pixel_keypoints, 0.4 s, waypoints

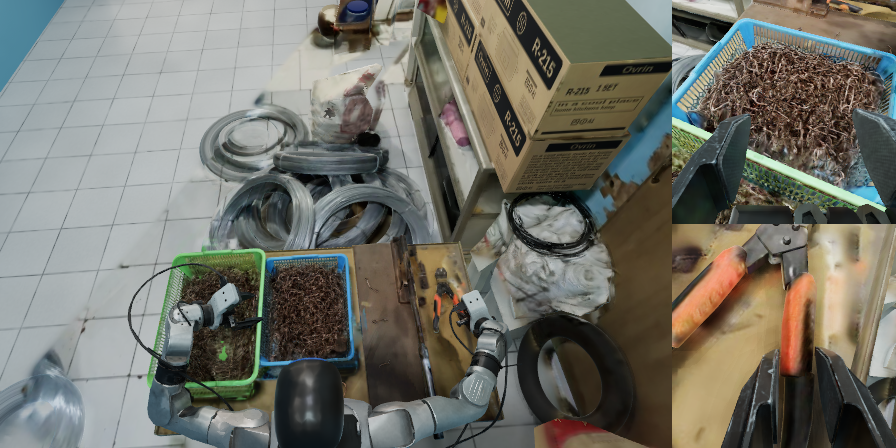R 365 254 1114, -18 -12 98, 93 -36 13, 20. L -197 203 941, 80 -2 61, 42 75 -52, 60. Camera 1057, -3 -57 -82

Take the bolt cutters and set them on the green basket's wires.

R656646455628621459634618457 L380620502432639501425600499
